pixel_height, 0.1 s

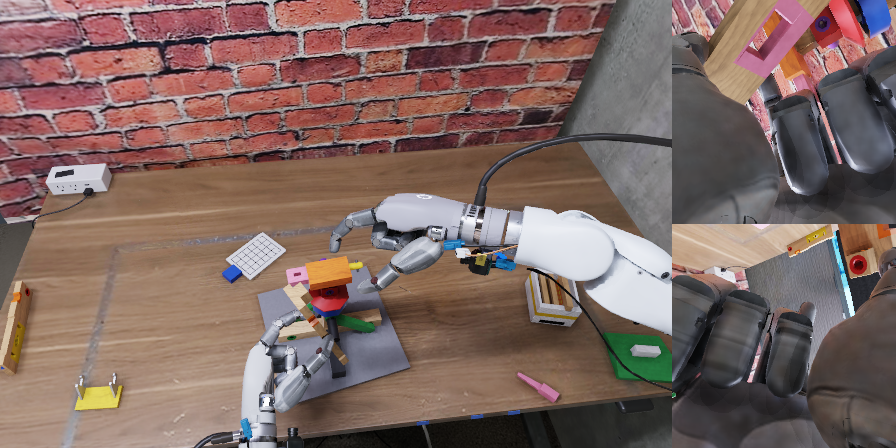R 25 534 374, -62 74 -26, 52 14 -84, 59, tips -65 -131 232, -62 -201 233, -26 -147 133, -5 -150 127, 11 -158 120. L -26 650 337, 83 -2 56, -54 18 82, 42, tips -77 142 218, -76 196 218, -34 149 119, -14 153 120, 4 157 115. Camera 873, 0 76 65, 100 0 0

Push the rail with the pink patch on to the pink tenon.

R356261322490509515498t500500500i500500500m500500500r500500500l500500500 L308330233485509494458m500500500l500500500
